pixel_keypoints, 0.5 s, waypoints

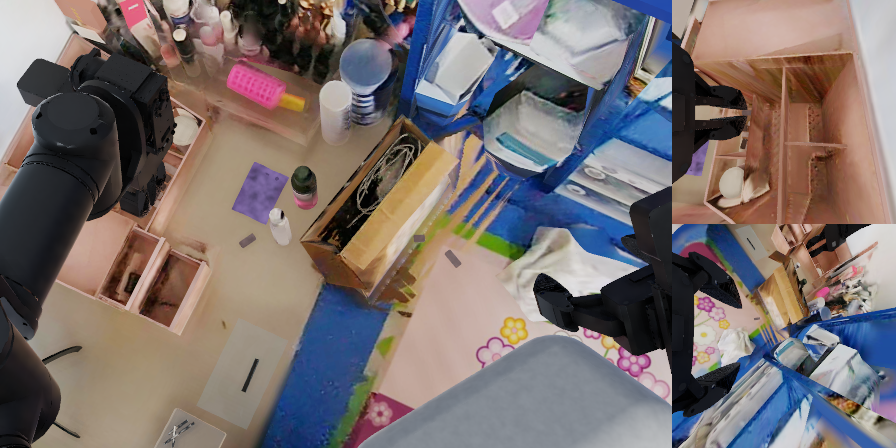R 257 34 919, -24 -29 93, 91 -39 11, 92. L -244 -26 1121, -10 45 89, 40 -80 45, 9. Camera 1138, 0 -22 -97

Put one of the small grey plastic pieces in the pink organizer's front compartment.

L307408520319468517311487520
